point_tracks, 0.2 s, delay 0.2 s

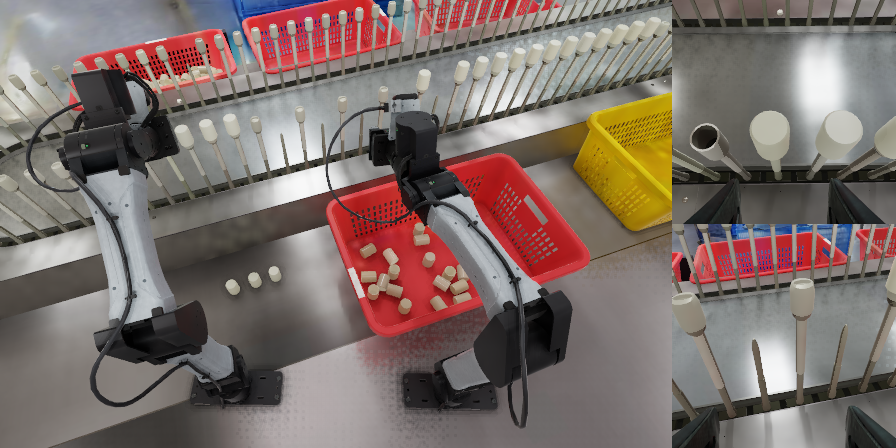R 110 -199 753, -14 -63 76, 99 -12 8, 61. L -343 -162 674, -23 -29 93, 95 -27 15, 43. Camera 874, -2 -54 -84
0: (404.5, 157.8, 0.662)
1: (369.4, 131.7, 0.750)
2: (406.9, 128.0, 0.757)
10: (136.0, 143.3, 0.563)
11: (171.4, 134.5, 0.679)
12: (136.9, 142.5, 0.669)

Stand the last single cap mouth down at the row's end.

0: (428.0, 138.7, 0.660)
1: (391.2, 114.9, 0.750)
2: (429.4, 111.1, 0.754)
10: (136.0, 143.3, 0.563)
11: (171.5, 134.5, 0.679)
12: (136.8, 142.5, 0.669)
